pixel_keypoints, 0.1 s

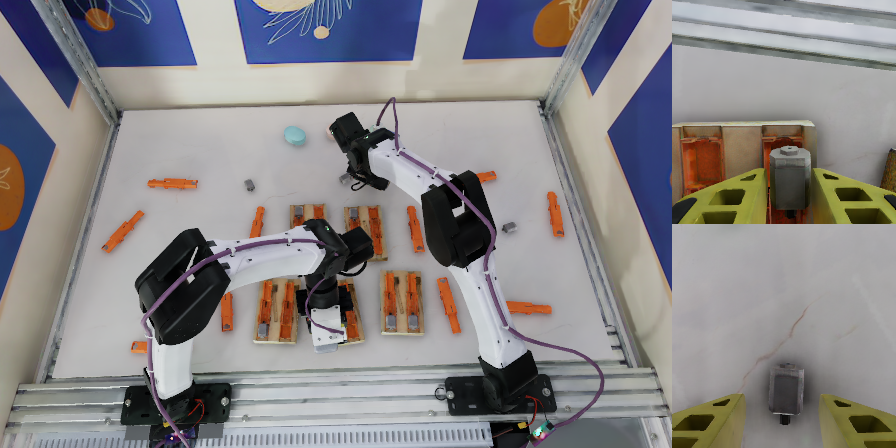R 92 -119 1140, 20 4 98, 89 41 -20, 36. L -17 208 941, 7 77 64, -99 15 -7, 19. Camera 954, -2 -51 -86

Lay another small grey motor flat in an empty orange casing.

R531418508527422507551437506 L488595500488656502501653501
